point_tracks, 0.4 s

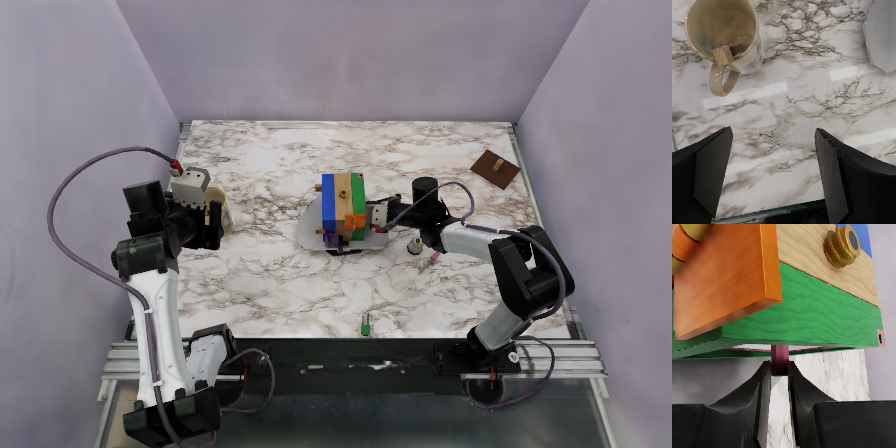R 88 -48 1000, -86 -16 49, 3 -97 -26, 14. L -286 8 812, 13 -31 94, 98 17 -8, 67. Camera 951, 1 -50 -87
0: (411.3, 212.7, 0.941)
1: (368.4, 212.3, 1.004)
2: (369.1, 200.1, 0.996)
10: (175.9, 247.8, 0.698)
11: (224.4, 230.9, 0.808)
12: (186.4, 224.1, 0.815)

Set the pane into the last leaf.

0: (413.5, 213.6, 0.940)
1: (370.4, 211.5, 1.001)
2: (370.7, 204.2, 0.996)
10: (175.8, 247.7, 0.698)
11: (224.5, 230.8, 0.808)
12: (186.1, 223.9, 0.815)
